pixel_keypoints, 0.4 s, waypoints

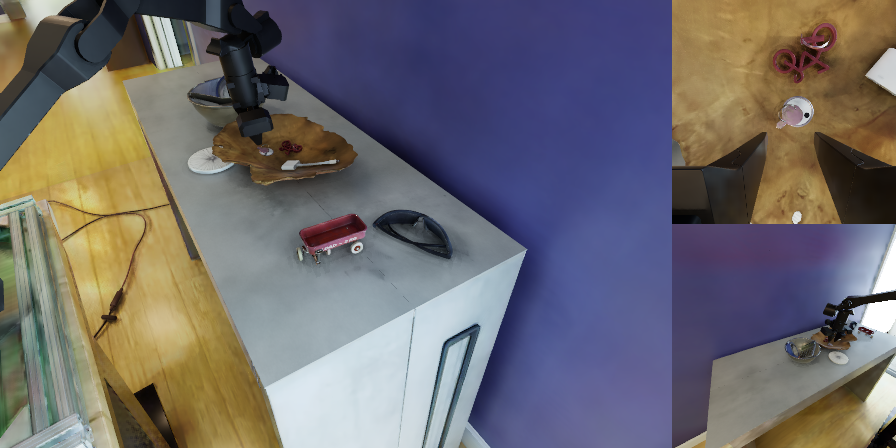R -168 -188 859, 8 67 74, 31 68 -66, 37. Camera 454, -4 -77 -64

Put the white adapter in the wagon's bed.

R403286457436362438431379436
